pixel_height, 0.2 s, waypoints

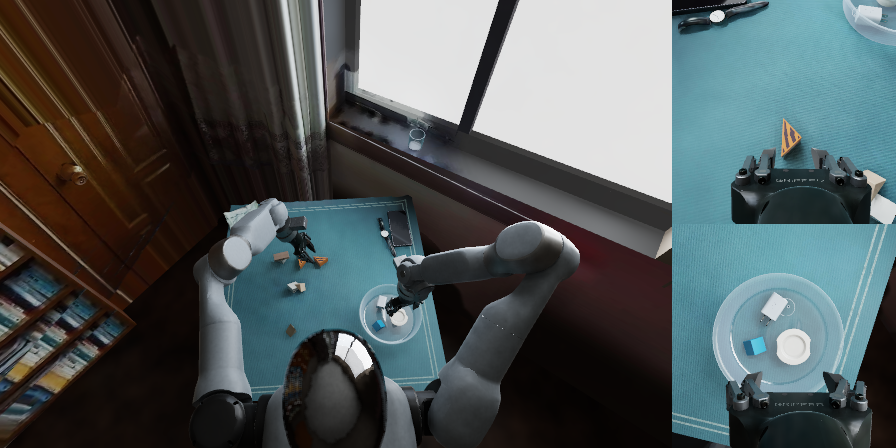R 189 1229 449, 0 100 0, 95 0 30, 77. L -119 1298 698, 40 92 -3, -9 1 -100, 47. Camera 1357, -2 84 55, 100 2 0

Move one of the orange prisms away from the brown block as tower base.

R402312128500500500501 L315257056500502500501
